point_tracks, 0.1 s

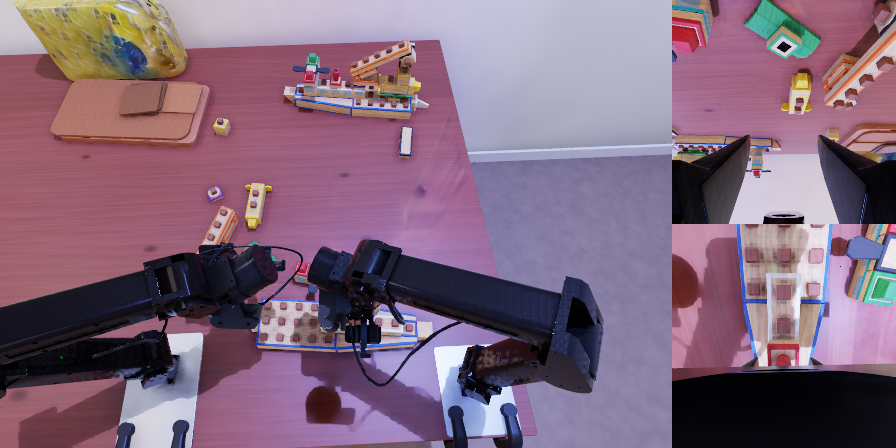R 49 174 761, 0 47 88, 4 -88 47, 48. L -170 46 753, 2 -29 96, -100 -2 2, 49. Camera 851, 0 -47 -88
0: (366.4, 297.0, 0.655)
1: (362.1, 335.5, 0.745)
2: (362.6, 299.5, 0.777)
10: (226.1, 275.7, 0.639)
11: (225.8, 248.6, 0.754)
12: (263.0, 249.3, 0.753)

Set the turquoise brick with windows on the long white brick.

0: (371.8, 284.9, 0.628)
1: (361.8, 326.1, 0.718)
2: (363.1, 288.5, 0.750)
10: (226.0, 275.6, 0.638)
11: (225.5, 248.6, 0.754)
12: (263.1, 249.3, 0.753)
